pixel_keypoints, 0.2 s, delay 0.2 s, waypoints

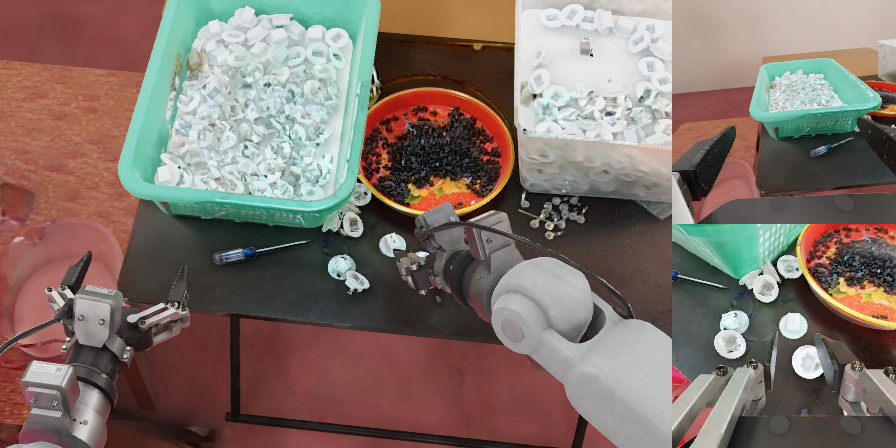R 94 31 1240, -34 -15 93, 88 -41 26, 37. L -215 38 1070, 16 -67 72, 99 14 -9, 100. Camera 1095, 0 -53 -85

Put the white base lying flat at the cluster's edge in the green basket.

R614562502555548503590522502
